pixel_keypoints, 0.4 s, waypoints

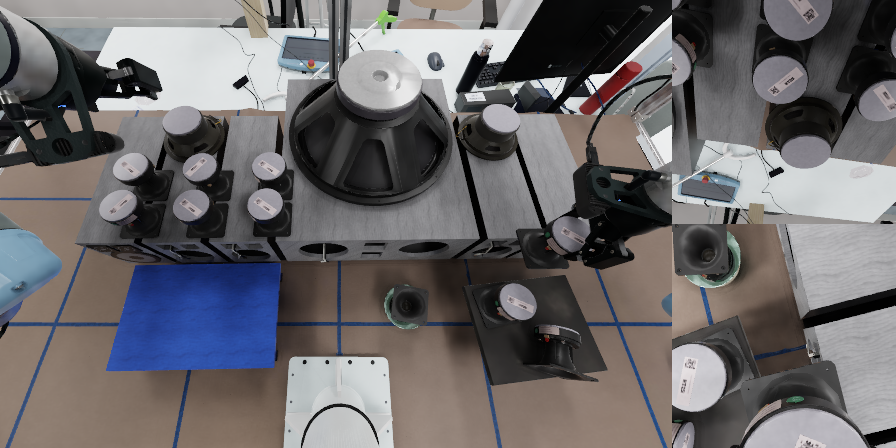R 452 28 523, -1 39 92, 24 -89 38, 81. L -335 -198 424, -17 -23 96, -96 25 -11, 87. Camera 811, 1 -39 -92

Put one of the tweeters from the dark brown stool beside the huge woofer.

R706428652667492638667456604 L231279500253326498328304502
